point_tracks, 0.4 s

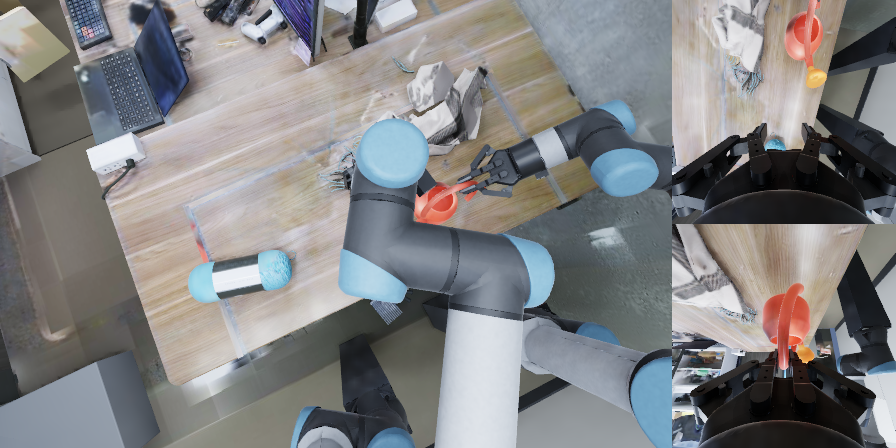R 304 -91 765, -77 36 53, 33 93 -16, 14. L 58 -25 633, -1 18 98, 56 81 -14, 53. Camera 963, 0 -17 -98
0: (521.4, 160.9, 0.701)
1: (463.7, 178.3, 0.767)
2: (469.3, 191.4, 0.762)
10: (373.8, 194.4, 0.515)
11: (377.1, 226.7, 0.628)
12: (355.3, 196.1, 0.638)

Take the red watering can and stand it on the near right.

0: (555.0, 156.9, 0.747)
1: (498.9, 176.0, 0.814)
2: (502.3, 183.5, 0.810)
10: (373.7, 194.2, 0.514)
11: (376.9, 226.5, 0.627)
12: (355.2, 196.0, 0.637)
